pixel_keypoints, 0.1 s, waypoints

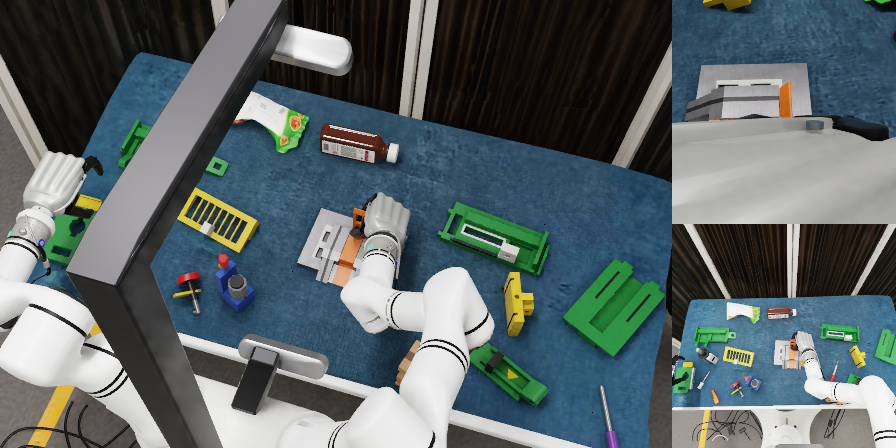R 40 3 1673, -64 12 76, 39 -81 45, 10, tips -13 86 135, -25 113 135, -27 81 80, -45 84 77, -63 89 72. L -430 -58 1555, 42 17 89, 21 -97 9, 60, tips 12 63 144, 25 139 142, 30 85 81, 49 88 78, 67 93 74. Camera 1502, 0 -50 -87

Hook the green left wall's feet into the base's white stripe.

R584496490535519489543494492i500500500 L261384520305393522292449517t500502500i500498500
